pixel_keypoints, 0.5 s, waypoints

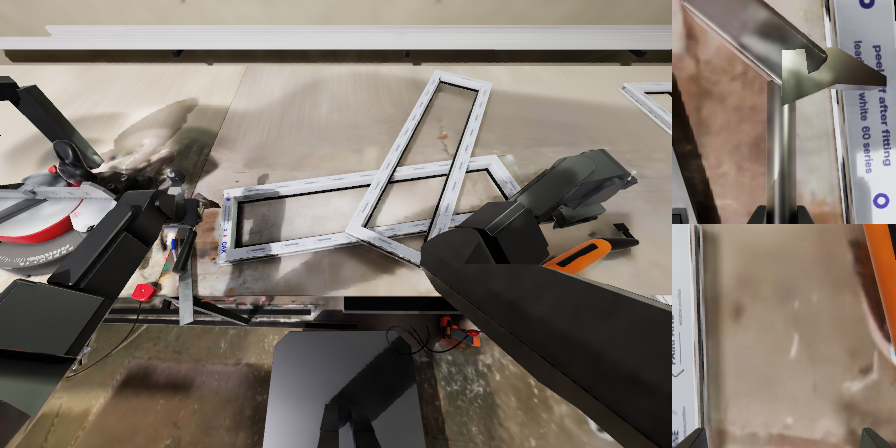R 523 -21 546, 33 42 84, 16 86 -49, 59. L -390 -15 628, -2 15 99, 100 -5 3, 11. Base. Camera 626, 0 -50 -87

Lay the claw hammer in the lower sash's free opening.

R741446500702465504724510497 L355471517388487511381485515 B500500500
